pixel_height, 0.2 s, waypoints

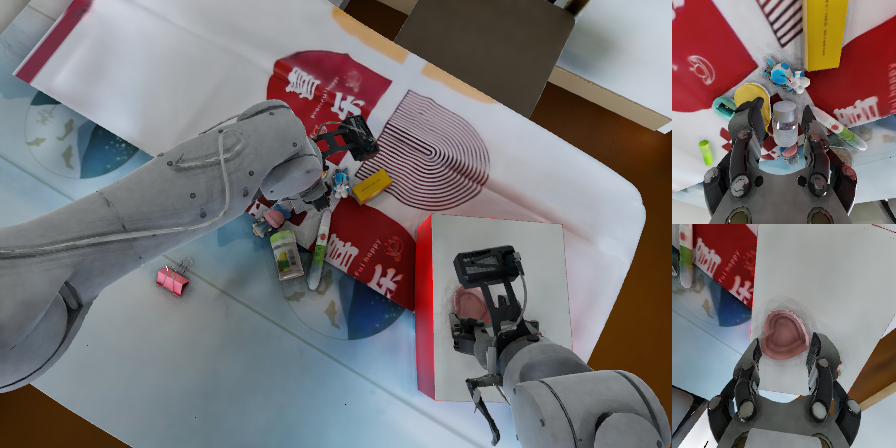R 201 620 9, -6 92 38, 99 0 17, 66. L -26 721 229, 17 98 13, 45 4 -89, 46. Camera 754, 0 97 22, 100 0 0

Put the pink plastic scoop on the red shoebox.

R476316133500500500521 L318189026499499500487
